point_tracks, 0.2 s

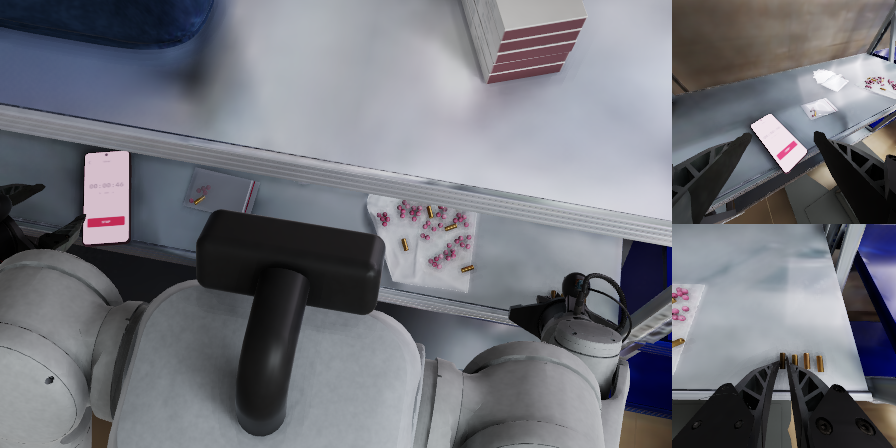R 328 113 1259, 12 -23 97, 98 17 -8, 13. L -390 -29 1171, 46 -42 78, 82 54 -19, 82. Camera 1232, 0 -34 -94
0: (565.8, 326.8, 1.143)
1: (542.8, 297.1, 1.260)
2: (564.9, 301.0, 1.258)
10: (-9.3, 240.8, 1.078)
11: (85.6, 222.7, 1.162)
12: (30.5, 183.9, 1.181)

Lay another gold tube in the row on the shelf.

0: (567.3, 324.6, 1.134)
1: (544.1, 294.9, 1.251)
2: (566.1, 298.8, 1.249)
